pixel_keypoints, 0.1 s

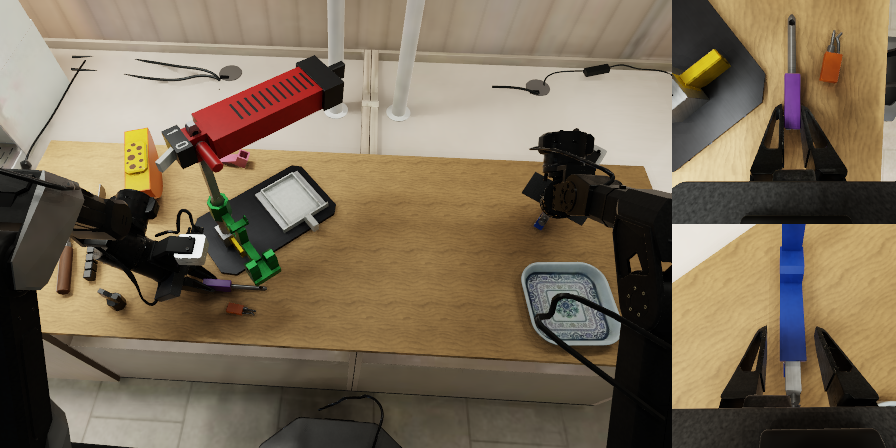R 411 -44 841, 40 -2 92, 78 53 -33, 42. L -222 106 785, 62 43 65, -3 85 -53, 14. Camera 774, 0 -53 -85

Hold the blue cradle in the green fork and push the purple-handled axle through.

R721463512701453512734480510 L313552500373599504375581497
